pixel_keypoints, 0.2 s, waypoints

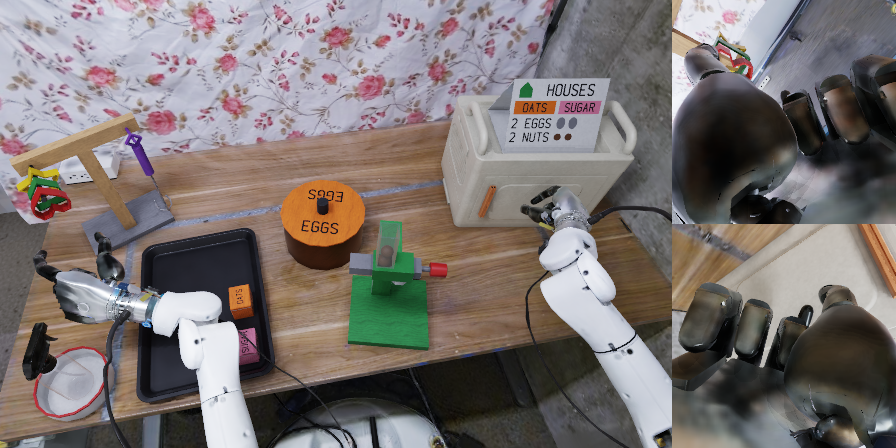R 432 -44 956, -35 -11 93, -88 38 -28, 15, tips 3 -159 236, 4 -183 238, 9 -149 145, 31 -153 139, 49 -153 126. L -488 47 805, -48 -60 64, -88 37 -31, 82, tips -42 127 229, -44 223 226, -17 158 128, 3 162 122, 21 171 111. Camera 885, 0 -61 -80

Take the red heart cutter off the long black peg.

R743480484700469485690477487i500500500 L249574515203527493263489501t500500500i500500500
